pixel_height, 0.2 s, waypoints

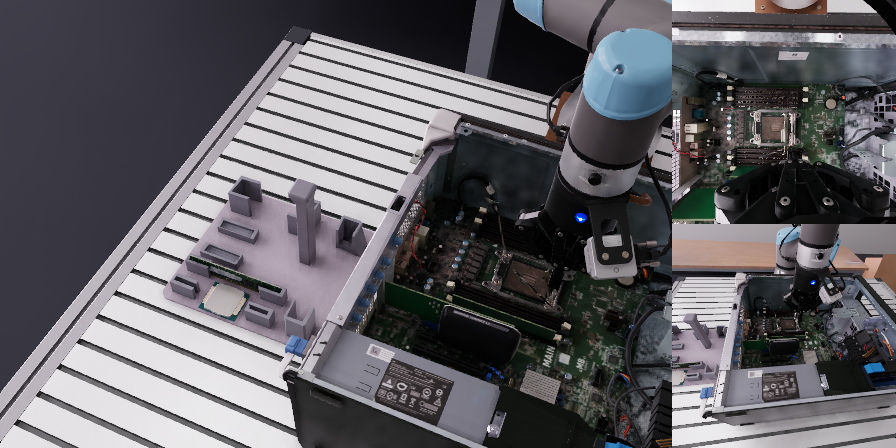R 263 730 533, 0 100 0, 91 0 -41, 0. Camera 828, 0 77 64, 100 0 0

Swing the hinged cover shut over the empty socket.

R540274089500500500500
